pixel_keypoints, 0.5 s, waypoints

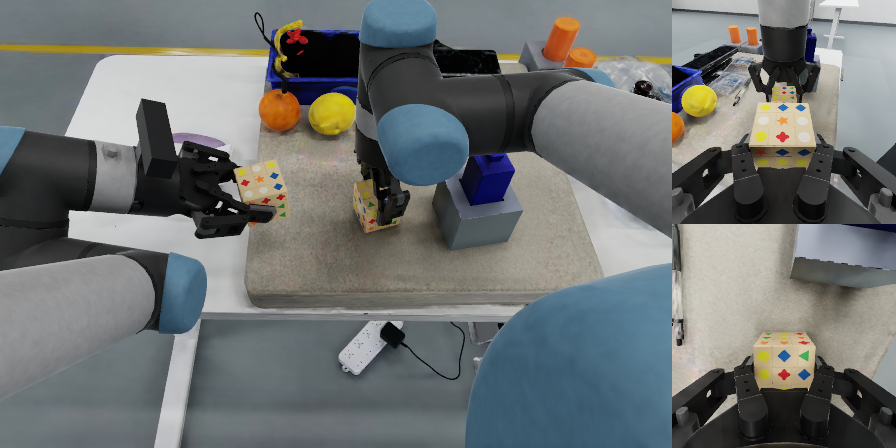R 60 -34 737, -1 59 81, 32 77 -55, 52. L -100 -37 639, 81 7 58, 33 77 -55, 52. Camera 665, 1 -58 -81

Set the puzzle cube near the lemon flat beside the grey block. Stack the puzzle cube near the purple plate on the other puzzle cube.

R549375495530429503553499488 L327440500425470518419443484
